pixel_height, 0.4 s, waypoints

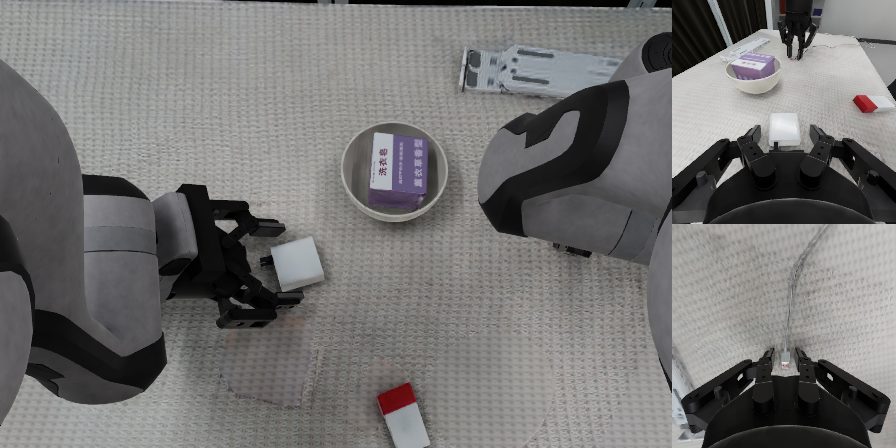R 267 840 348, 0 100 0, -30 0 -96, 32. L -58 829 298, 76 61 21, 27 -1 -96, 75. Camera 859, 0 92 38, 100 0 0

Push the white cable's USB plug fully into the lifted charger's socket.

R570227019499500500468 L285263027501499501458
